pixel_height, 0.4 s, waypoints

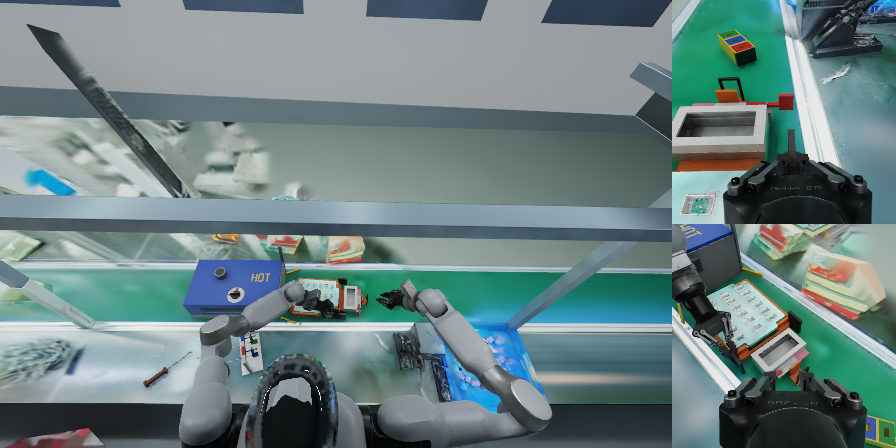R 224 1124 561, -45 77 46, 71 0 70, 27. L 66 1317 559, 74 67 -4, -6 0 -100, 8. Camera 1348, 2 75 66, 100 -3 0

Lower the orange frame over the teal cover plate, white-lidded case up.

R378299215502493501473 L341315031500500500524
